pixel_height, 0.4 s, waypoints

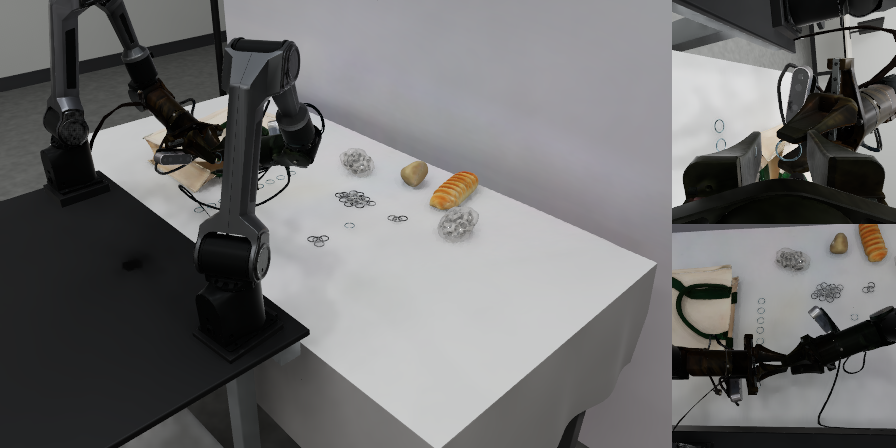R -234 561 1169, -78 37 50, -20 -91 36, 36. L -247 562 1191, 71 36 -61, -59 -16 -79, 21. Camera 727, 0 52 85, 100 0 0

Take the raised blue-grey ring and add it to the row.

R280168156485487458501 L242146144537534505489
